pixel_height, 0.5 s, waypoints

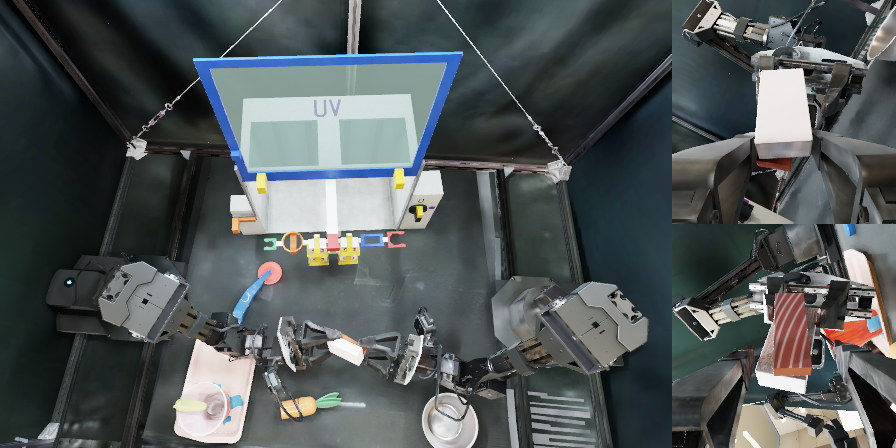R 58 860 88, -96 3 28, -7 93 -35, 52. L 11 866 104, 98 -17 -2, 15 90 -42, 33. Camera 1000, 1 92 39, 100 -1 0

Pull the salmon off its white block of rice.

R362348144499500500448 L338342131500500501467
